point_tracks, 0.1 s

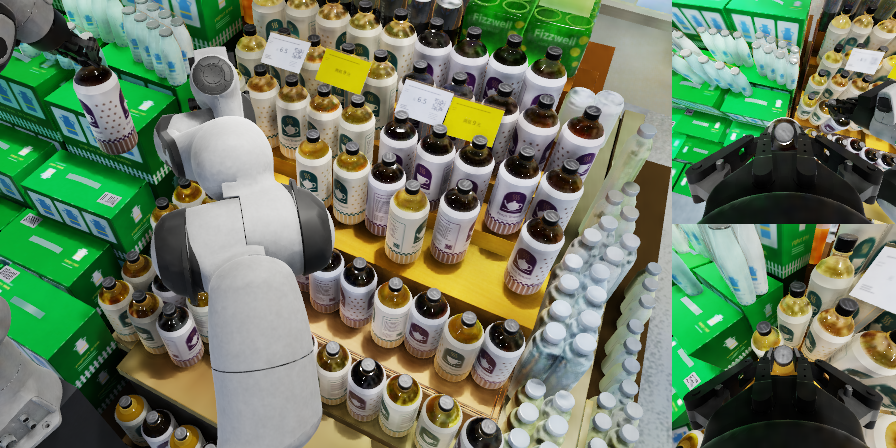R -263 -270 1229, -17 -6 98, 97 -17 16, 29. L -478 -317 1024, 12 11 99, 97 18 -14, 28. Camera 996, 1 -65 -76
0: (218.6, 97.0, 1.111)
1: (210.3, 107.7, 1.225)
2: (231.6, 104.7, 1.233)
10: (43.8, 28.4, 0.905)
11: (96.7, 59.7, 1.020)
12: (73.8, 56.3, 1.027)

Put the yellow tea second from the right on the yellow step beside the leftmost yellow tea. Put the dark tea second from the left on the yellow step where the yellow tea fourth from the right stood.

0: (221.9, 98.3, 1.120)
1: (219.8, 107.9, 1.237)
2: (228.7, 106.6, 1.240)
10: (43.8, 28.3, 0.905)
11: (90.0, 58.7, 1.022)
12: (80.5, 57.3, 1.025)
